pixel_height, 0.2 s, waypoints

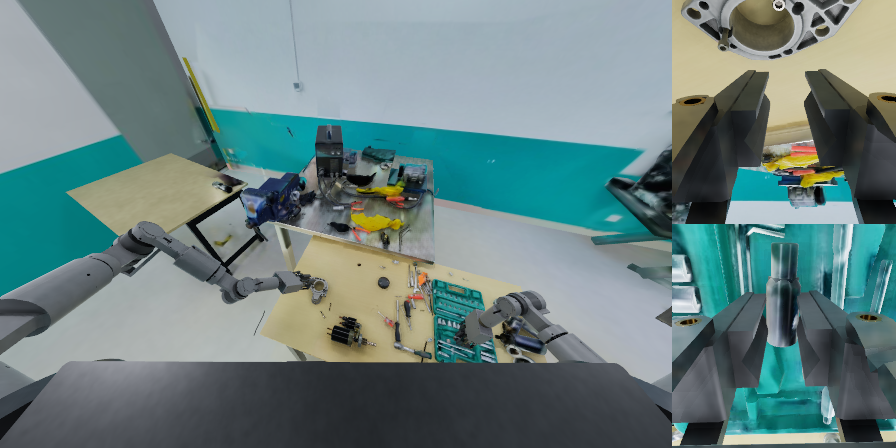R 527 929 225, 2 100 -1, -32 0 -95, 16. L -134 836 459, 48 74 47, -70 0 71, 20. Base. Camera 959, -1 71 71, 100 1 0

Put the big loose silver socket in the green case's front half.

R460339031500500500510 L310279123500500500501 B500500500
